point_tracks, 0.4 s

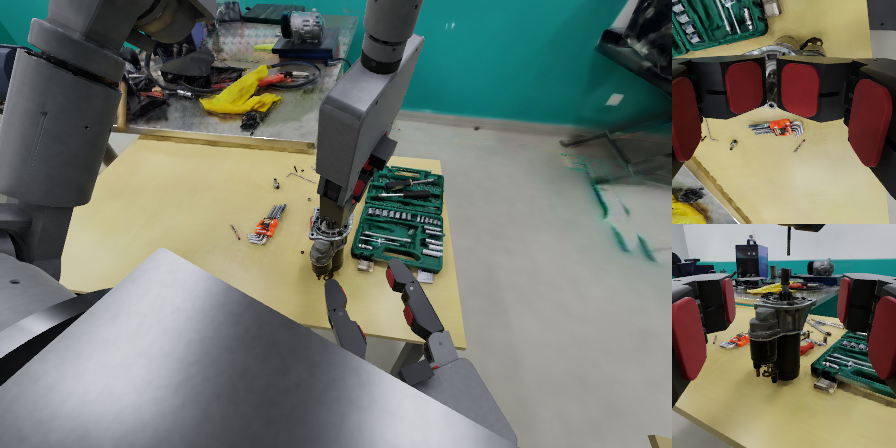R 50 102 525, -34 -74 58, 94 -26 23, 106. L 18 -32 553, -10 48 87, -52 72 -46, 2. Base. Head 29 50. Camera 674, 0 -64 -76
0: (394.4, 346.0, 0.455)
1: (330.9, 291.6, 0.511)
2: (394.9, 270.4, 0.539)
10: (355.3, 165.9, 0.449)
11: (342.3, 211.4, 0.548)
12: (348.2, 203.4, 0.558)
base: (0.000, 0.000, 0.000)
head: (0.509, 0.871)

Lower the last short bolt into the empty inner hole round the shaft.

0: (394.4, 346.0, 0.455)
1: (331.1, 291.5, 0.511)
2: (394.9, 270.5, 0.539)
10: (355.8, 172.9, 0.458)
11: (343.1, 215.9, 0.558)
12: (348.3, 208.7, 0.567)
head: (0.508, 0.871)
